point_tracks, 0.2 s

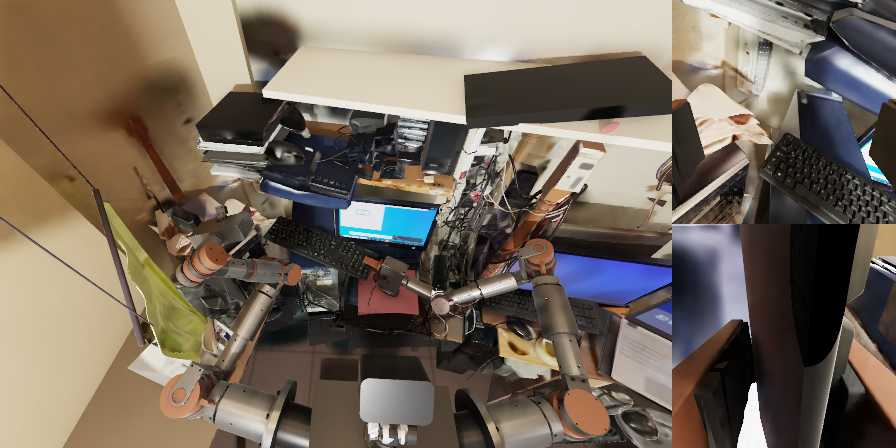R 116 146 1072, -87 -40 29, 2 -62 -78, 23. L -304 -34 863, 4 -50 87, 96 -22 -17, 72. Camera 1183, -2 -64 -77
0: (396.5, 277.1, 1.037)
1: (366.2, 265.6, 1.089)
2: (367.4, 259.7, 1.055)
10: (220.0, 233.8, 0.759)
11: (249.3, 209.5, 0.855)
12: (221.9, 216.3, 0.870)

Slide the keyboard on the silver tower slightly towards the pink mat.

0: (396.8, 276.2, 1.040)
1: (366.6, 264.3, 1.087)
2: (367.5, 259.9, 1.062)
10: (220.0, 233.9, 0.759)
11: (249.2, 209.6, 0.855)
12: (222.0, 216.2, 0.870)
